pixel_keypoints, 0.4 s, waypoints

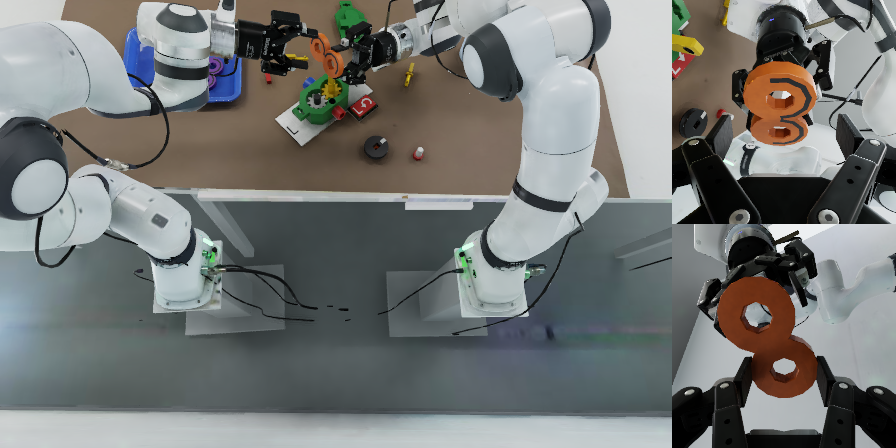R -1 -362 931, -75 43 -50, -6 72 70, 58. L -53 -383 918, 94 2 34, 31 -45 -84, 82. Camera 1001, 1 -31 -95

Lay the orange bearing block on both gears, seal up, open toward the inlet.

R537243500499248515498273486 L427226513487213516474263510
